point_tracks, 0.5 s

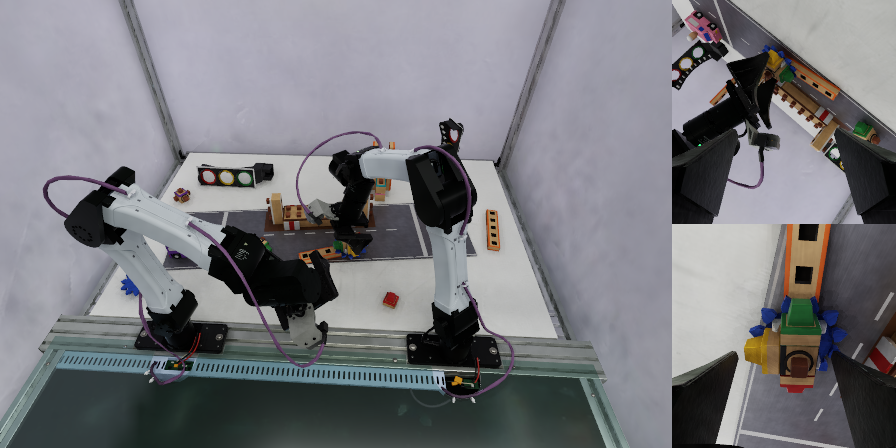R 37 43 1058, -31 77 56, -31 -64 70, 84. L -52 112 837, 51 17 85, -75 56 34, 87. Camera 819, -1 -73 -69
0: (365.8, 204.4, 0.991)
1: (356.8, 253.5, 1.022)
2: (343.6, 227.4, 1.095)
10: (275.3, 273.3, 0.735)
11: (293.1, 289.5, 0.855)
12: (330.3, 263.3, 0.819)

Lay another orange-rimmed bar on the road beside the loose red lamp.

0: (377.4, 184.8, 0.964)
1: (364.4, 234.8, 0.998)
2: (356.3, 208.6, 1.074)
10: (264.7, 238.4, 0.762)
11: (281.1, 268.6, 0.872)
12: (310.6, 230.3, 0.864)
